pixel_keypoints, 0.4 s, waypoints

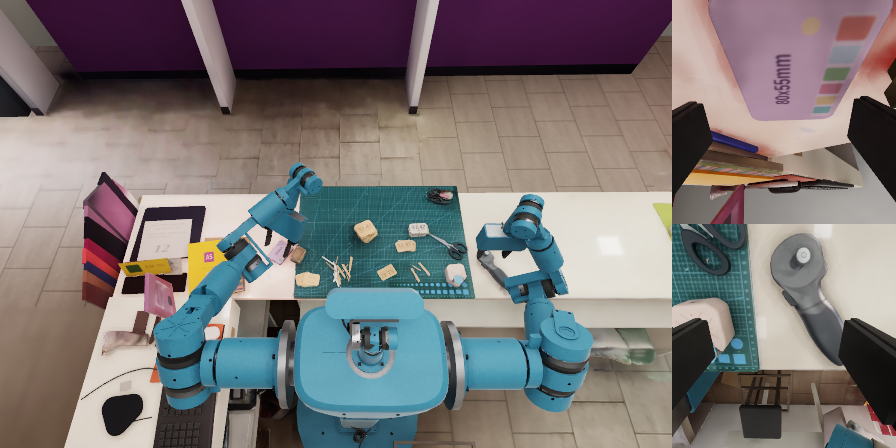R 492 93 1267, 1 49 87, 100 1 -1, 70. L -204 83 1391, -29 82 48, 83 47 -29, 72. Camera 1284, -3 -49 -87

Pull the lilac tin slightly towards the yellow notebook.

R669518500643544500667544500 L450495503453547503432528502
